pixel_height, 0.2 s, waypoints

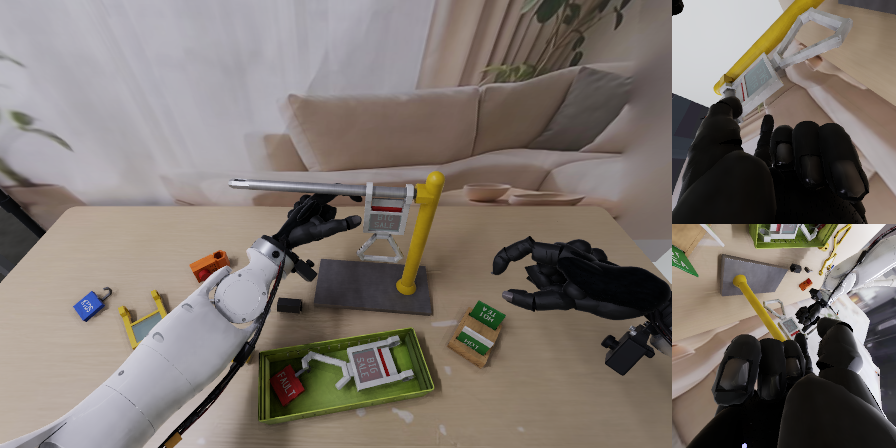R 224 352 232, -97 26 -1, 1 0 -100, 25, tips -12 -134 200, 8 -165 202, -4 -123 119, -5 -129 104, 21 -117 96. L 34 382 405, 96 -26 -9, 9 -2 100, 39, tips -23 133 205, 0 176 196, -4 127 108, 4 136 94, 15 128 80. Camera 622, -1 72 70, 100 1 0

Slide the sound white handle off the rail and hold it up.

R505282270500500500499t500500500i500500500 L369214235499500500499
